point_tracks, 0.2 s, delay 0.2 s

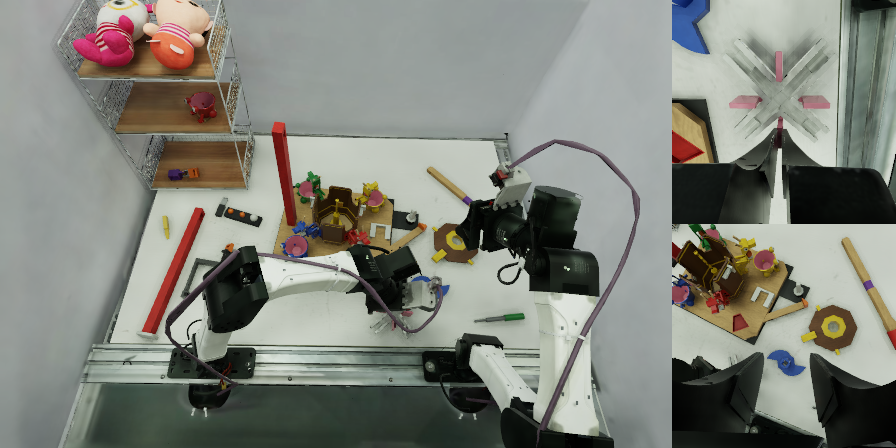R 284 4 767, -31 -38 87, 95 -21 24, 48. L 119 207 907, 42 52 74, -12 84 -53, 5. Camera 953, 3 -51 -86
0: (514.4, 251.6, 0.662)
1: (458.4, 229.3, 0.759)
2: (486.2, 222.3, 0.775)
10: (366.4, 288.7, 0.818)
11: (383.8, 312.7, 0.900)
12: (384.4, 303.0, 0.913)

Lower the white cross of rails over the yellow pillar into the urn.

0: (514.5, 251.6, 0.662)
1: (458.3, 229.3, 0.759)
2: (486.4, 222.3, 0.775)
10: (368.2, 285.1, 0.802)
11: (388.2, 307.9, 0.884)
12: (388.6, 300.0, 0.894)
